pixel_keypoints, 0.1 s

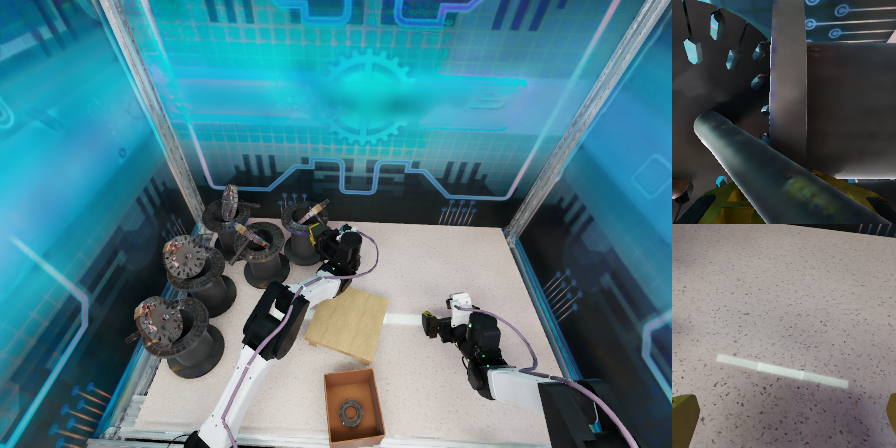R 306 247 883, -12 -33 94, 99 -15 8, 93. L -74 19 978, -64 -55 54, -5 73 68, 13. Camera 895, 1 -68 -73

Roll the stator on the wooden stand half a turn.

R630674500 L501537483476506478475499486
